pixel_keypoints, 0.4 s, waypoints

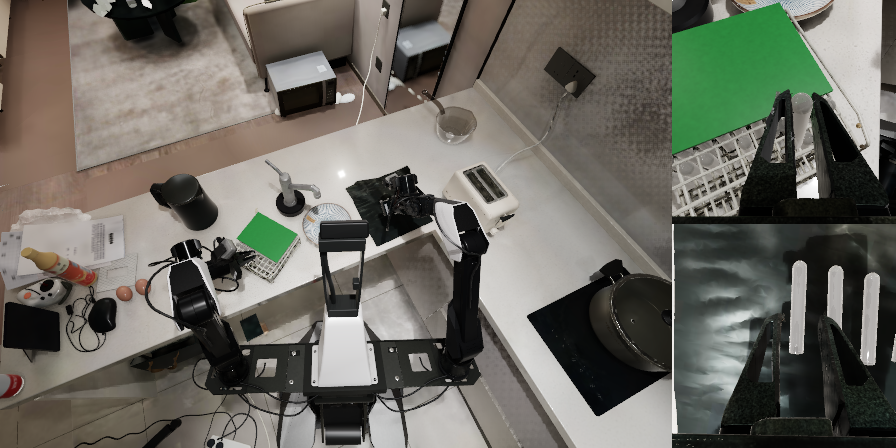R 194 -73 1135, -23 -9 97, 92 -34 18, 20. L -256 95 959, 75 -26 61, 57 72 -39, 10. Camera 1042, 0 -46 -89

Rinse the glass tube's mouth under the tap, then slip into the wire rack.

R567472500547474499558467501 L380567504419549505416542500
